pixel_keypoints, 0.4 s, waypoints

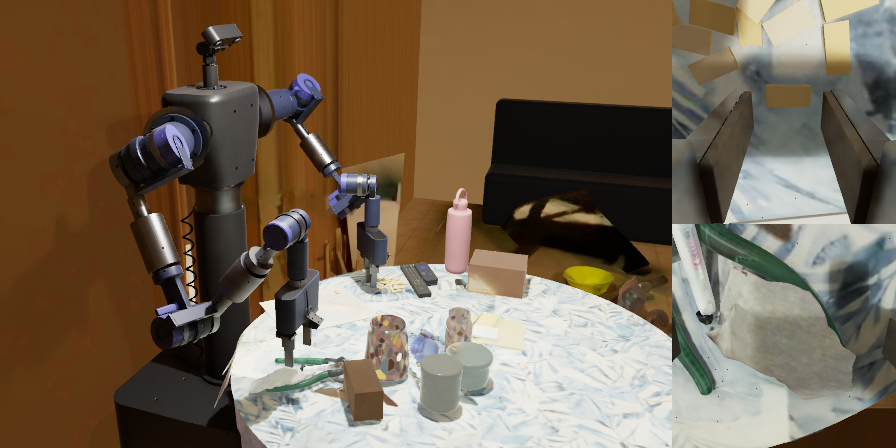R -85 286 1494, -1 94 35, -36 33 -87, 90. L 107 175 2022, 0 94 34, 33 32 -89, 30. Camera 878, 0 -94 -34

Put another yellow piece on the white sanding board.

R462618500 L535533501537590504533583498
